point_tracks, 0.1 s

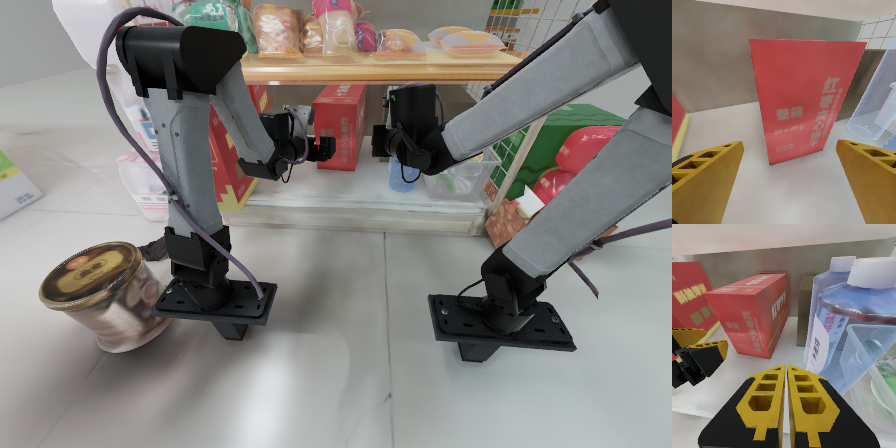R 124 -212 597, -4 -45 89, 100 -2 4, 0. L -59 -245 722, 46 -48 75, 89 26 -38, 94. Camera 422, -2 -75 -66
0: (401.5, 144.2, 0.490)
1: (383.5, 135.9, 0.597)
2: (391.7, 135.9, 0.597)
10: (291.1, 150.5, 0.633)
11: (332.9, 142.5, 0.700)
12: (299.5, 137.4, 0.744)

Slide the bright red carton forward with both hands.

0: (389.2, 153.7, 0.532)
1: (373.9, 142.8, 0.637)
2: (381.6, 142.3, 0.637)
10: (273.0, 143.7, 0.657)
11: (318.5, 139.3, 0.713)
12: (289.8, 131.2, 0.765)
